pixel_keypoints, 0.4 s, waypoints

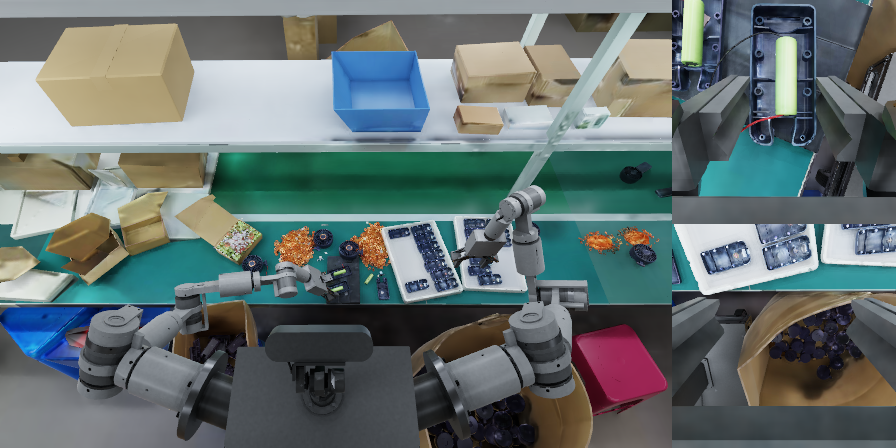R 449 140 1266, -1 52 85, 100 2 0, 74. L -12 260 1487, 45 35 83, 35 78 -52, 43. Camera 1439, -1 -54 -84

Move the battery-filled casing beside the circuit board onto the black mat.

R644536500 L484586500501605501496588497
